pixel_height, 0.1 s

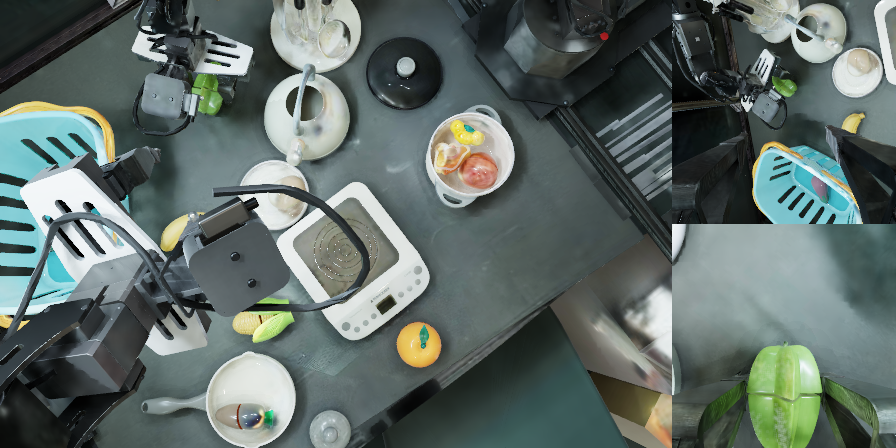R -186 687 290, -6 97 -23, -98 0 22, 43. L -135 390 81, 9 73 68, 35 61 -71, 60. Camera 703, 0 99 14, 100 0 0

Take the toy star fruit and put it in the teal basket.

R214096013500500498457 L173192312500500500501
